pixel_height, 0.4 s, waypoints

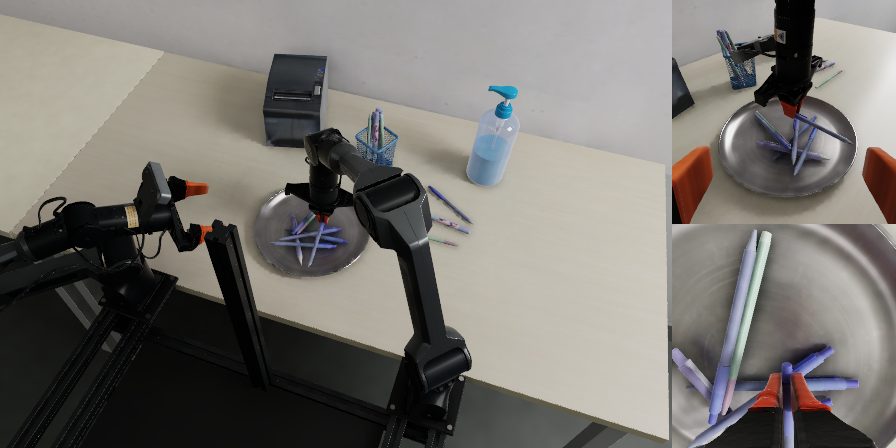R -26 964 744, -1 100 3, 97 2 -24, 8. L -239 826 654, 86 31 41, 42 3 -91, 99. Camera 1019, 0 80 60, 100 0 0

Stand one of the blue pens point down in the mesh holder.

R324203097505500502492 L210209193500500500501
